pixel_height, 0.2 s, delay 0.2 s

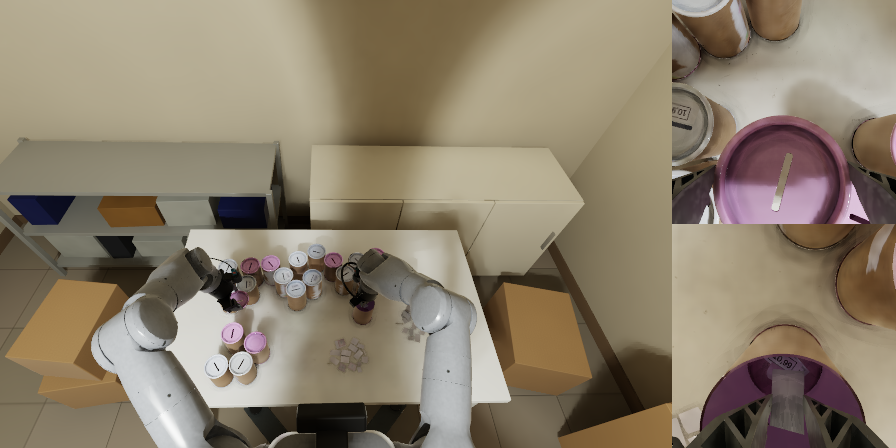R 137 1116 571, -3 100 5, 78 -1 63, 16. L -290 1032 534, 32 94 13, 39 0 -92, 70. Camera 1208, 2 77 64, 100 -3 0

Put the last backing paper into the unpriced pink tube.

R364304093499499499515 L250301174500500500485
